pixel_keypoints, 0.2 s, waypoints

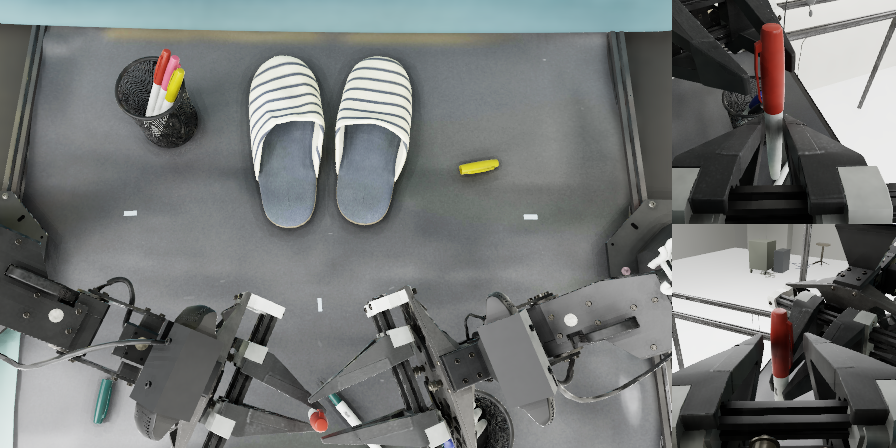R -5 154 478, -93 32 -16, -35 -92 19, 27. L -23 167 521, 88 42 21, -36 89 -26, 10. Camera 784, -1 -28 -96

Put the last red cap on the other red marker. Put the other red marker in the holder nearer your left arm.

R657690506535807506516731504 L341693504465786507473754502
